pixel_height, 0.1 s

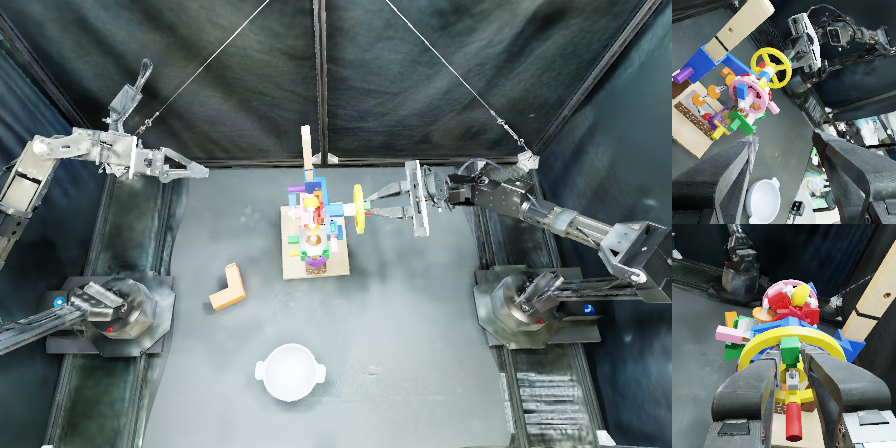R 83 764 402, -99 15 -7, -11 -27 96, 13. L -225 623 393, 90 41 12, 41 -74 -54, 42. Camera 1043, 1 90 43, 100 -2 0

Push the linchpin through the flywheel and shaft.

R370206276500499500487 L200171420500500500501
